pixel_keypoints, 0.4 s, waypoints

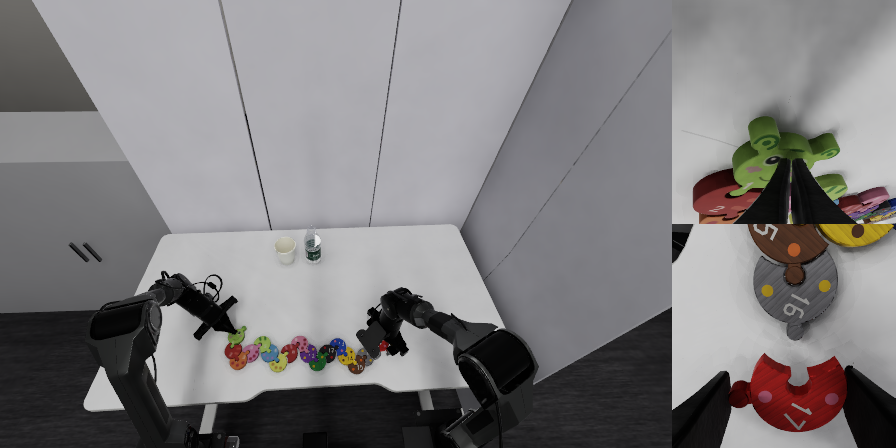R 132 339 824, -6 73 69, -56 -59 58, 61. L -312 320 870, 51 70 50, 66 -69 30, 0. Camera 880, 1 -69 -72

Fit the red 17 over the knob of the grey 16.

R551651503552696508535666498 L368626501400655501395663501
